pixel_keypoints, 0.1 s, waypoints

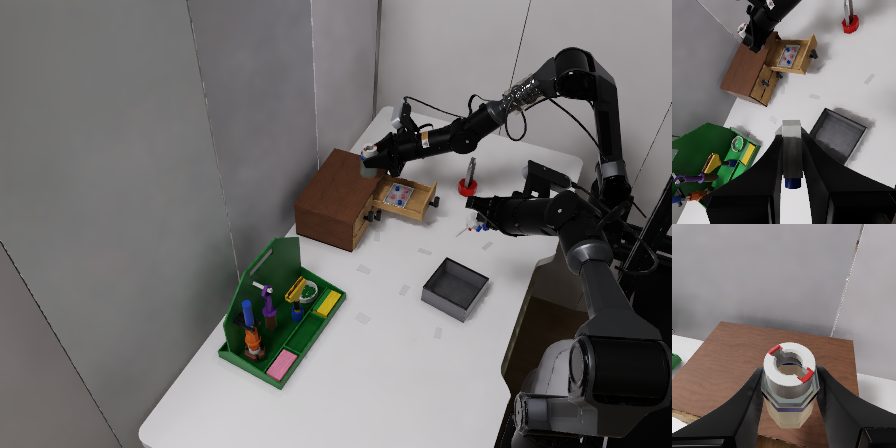R 77 -155 1387, -90 17 39, 17 -70 70, 40. L 266 -15 1057, -33 -2 94, 90 29 32, 14. Camera 1046, 0 -70 -71

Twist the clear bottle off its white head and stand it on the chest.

R579383505529410509533392504 L693488501654489498645485502
